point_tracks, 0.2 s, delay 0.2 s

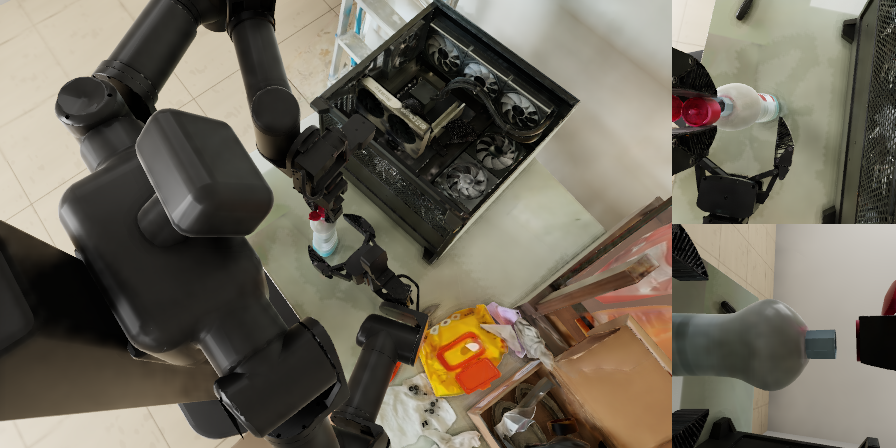R -29 12 1107, -67 -60 44, 72 -66 22, 105. L -26 -28 968, 0 34 94, 78 59 -21, 26. Camera 1170, 0 -33 -94
0: (359.1, 260.9, 1.055)
1: (304.3, 246.6, 1.093)
2: (342.8, 211.8, 1.121)
10: (321.7, 186.8, 0.855)
11: (331.9, 217.1, 0.963)
12: (314.9, 204.1, 0.973)

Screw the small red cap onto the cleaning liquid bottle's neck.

0: (356.4, 259.4, 1.058)
1: (301.9, 245.2, 1.096)
2: (340.3, 210.6, 1.125)
10: (319.7, 184.7, 0.857)
11: (325.5, 211.5, 0.968)
12: (318.1, 205.8, 0.972)
